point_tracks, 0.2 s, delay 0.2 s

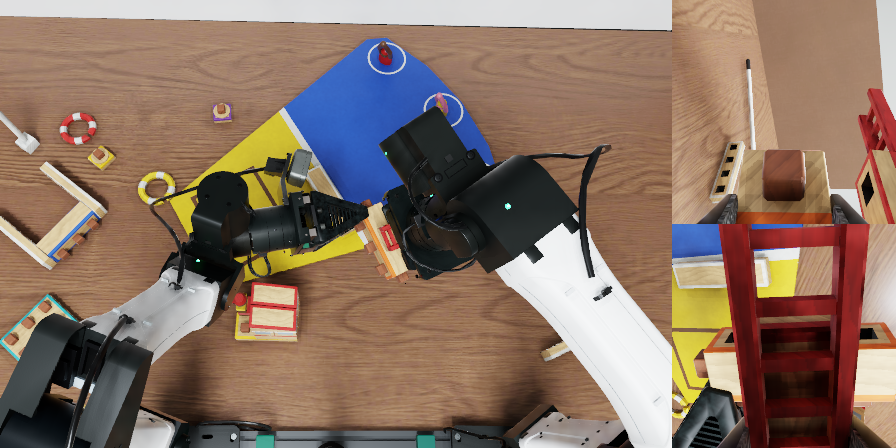R 83 9 688, -20 9 98, 39 92 0, 31. L 27 -11 753, 96 -16 21, 18 -20 -96, 31. Camera 893, 3 -36 -93
0: (443.1, 222.0, 0.571)
1: (396.3, 212.0, 0.688)
2: (413.0, 250.8, 0.688)
10: (266.3, 230.1, 0.728)
11: (360.7, 211.4, 0.729)
12: (352.5, 219.5, 0.778)

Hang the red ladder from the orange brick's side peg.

0: (443.6, 223.1, 0.568)
1: (401.3, 224.7, 0.685)
2: (408.2, 239.9, 0.685)
10: (266.2, 228.8, 0.721)
11: (359.2, 212.9, 0.735)
12: (356.1, 215.6, 0.754)
